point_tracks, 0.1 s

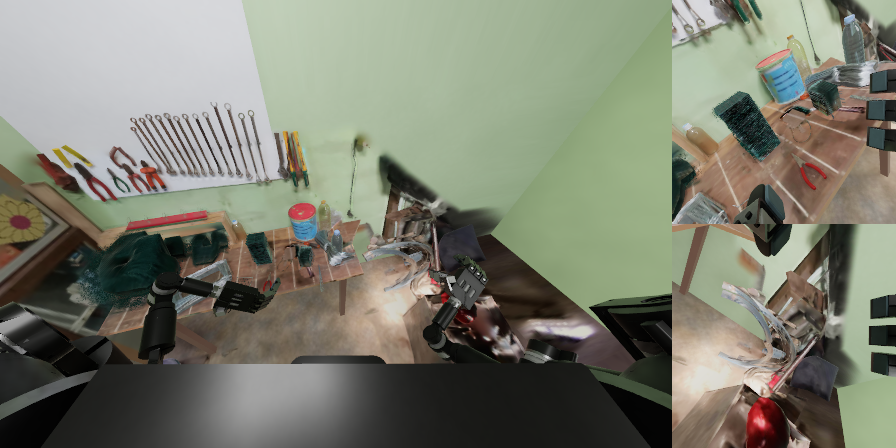R 490 218 866, -19 15 97, -98 7 -20, 114, tips -112 -40 144, -161 -173 131, -137 -196 131, -110 -214 122. L -396 282 854, -28 -37 89, 96 -17 23, 114, tips -112 41 144, -161 174 130, -136 197 129, -109 215 122. Base. Camera 991, -1 -73 -68
0: (464.3, 274.2, 0.750)
1: (454.6, 269.5, 0.880)
2: (429.4, 273.0, 0.853)
3: (-0.112, -0.040, 0.144)
4: (-0.161, -0.173, 0.131)
5: (-0.137, -0.196, 0.131)
6: (-0.110, -0.214, 0.122)
10: (244.7, 305.9, 0.747)
11: (264.3, 282.4, 0.869)
12: (232.9, 289.7, 0.839)
13: (-0.112, 0.041, 0.144)
14: (-0.161, 0.174, 0.130)
15: (-0.136, 0.197, 0.129)
16: (-0.109, 0.215, 0.122)
base: (0.000, 0.000, 0.000)

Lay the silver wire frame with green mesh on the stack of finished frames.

0: (464.3, 274.2, 0.750)
1: (454.7, 269.5, 0.879)
2: (429.5, 273.0, 0.853)
6: (-0.109, -0.214, 0.123)
15: (-0.135, 0.196, 0.130)
base: (0.009, -0.003, -0.008)
